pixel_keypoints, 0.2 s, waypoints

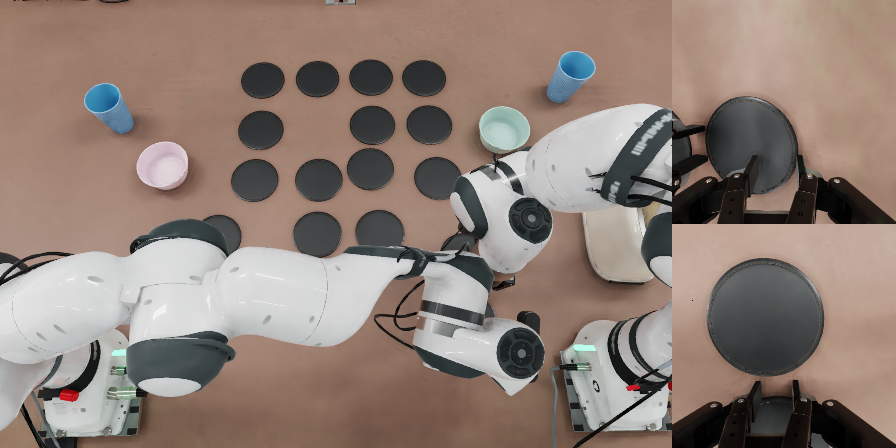R 293 138 1036, 1 41 91, 99 10 -5, 36. L 268 231 994, 6 16 99, -11 98 -15, 42. Camera 1032, -2 -36 -93

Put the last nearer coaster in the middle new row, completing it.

R649571503618593503647598503 L639664479625675484627634480
